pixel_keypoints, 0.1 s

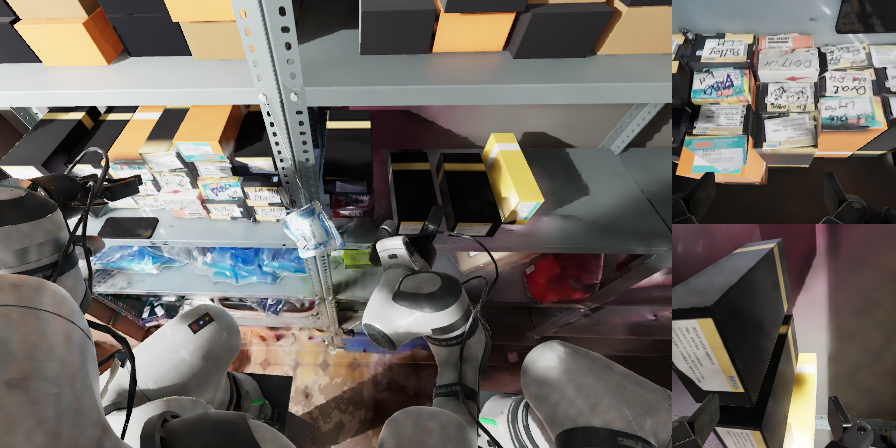R 240 -12 751, 47 -59 65, 13 -69 -71, 89. L -434 -91 615, 9 -37 93, -100 -4 8, 89. Camera 711, -4 -58 -81

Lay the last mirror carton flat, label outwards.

R597526412598512437627459432
